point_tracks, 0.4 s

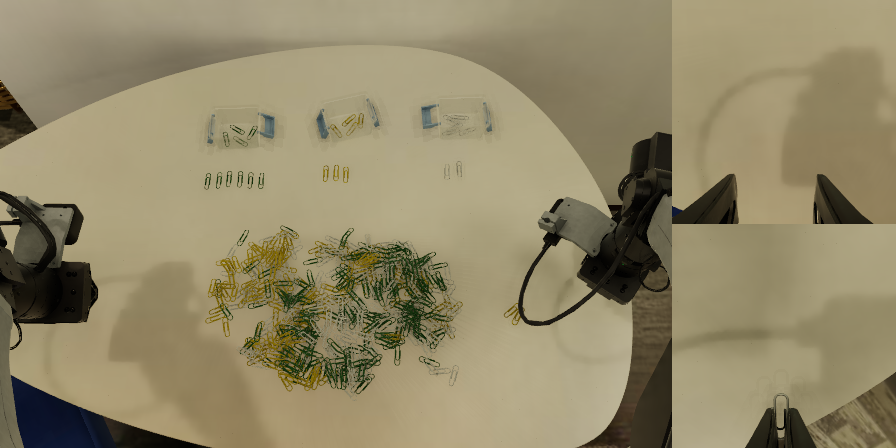R 348 68 841, 7 36 93, 60 -76 24, 7. L -319 84 780, 5 12 99, 100 0 -5, 40. Camera 853, -4 -44 -90
0: (634.2, 245.8, 0.729)
1: (596.1, 283.6, 0.837)
2: (606.4, 267.6, 0.844)
10: (20.8, 291.5, 0.661)
11: (97.9, 292.9, 0.778)
12: (49.9, 292.8, 0.781)

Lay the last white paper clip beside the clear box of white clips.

0: (615.5, 211.9, 0.722)
1: (576.6, 250.7, 0.833)
2: (590.0, 238.5, 0.837)
10: (20.9, 291.3, 0.661)
11: (98.0, 292.8, 0.778)
12: (49.8, 292.7, 0.781)
